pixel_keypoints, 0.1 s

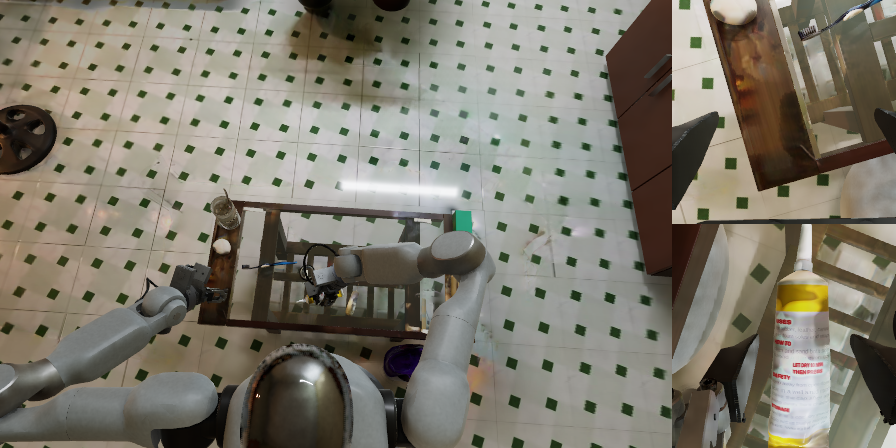R -59 238 1463, -34 43 84, -30 -89 33, 60. L -369 181 1318, 12 -5 99, 95 31 -10, 98. Camera 1473, 1 -36 -93

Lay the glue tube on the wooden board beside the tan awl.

R494591502485617506481599497 L360602500396601500359580500
